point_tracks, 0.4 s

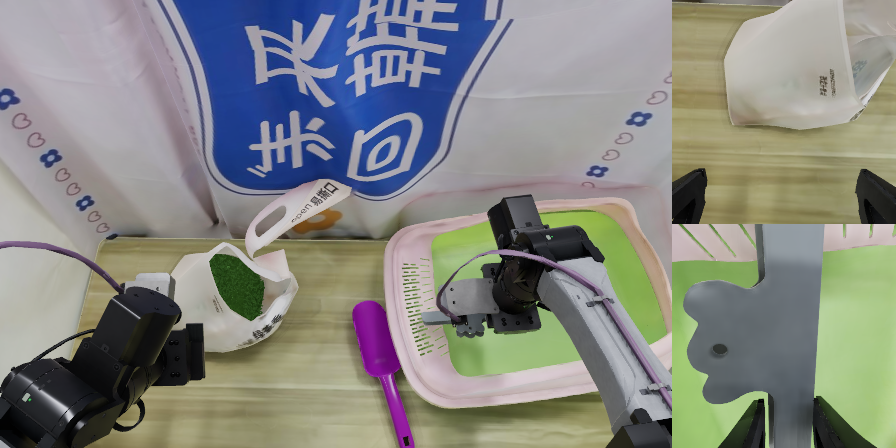R 251 141 821, 0 44 90, -7 -89 44, 23. L -223 152 692, 2 -7 100, 100 -3 -2, 77. Camera 943, 0 -46 -89
0: (518.6, 288.0, 0.713)
1: (497.5, 326.7, 0.811)
2: (491.8, 300.2, 0.830)
10: (130.9, 369.0, 0.572)
11: (204.5, 337.1, 0.691)
12: (132.2, 338.6, 0.693)

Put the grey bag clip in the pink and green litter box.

0: (554.9, 289.5, 0.774)
1: (529.6, 316.9, 0.878)
2: (526.3, 305.5, 0.887)
10: (243.0, 416.3, 0.611)
11: (285.9, 367.3, 0.730)
12: (226.1, 380.1, 0.730)
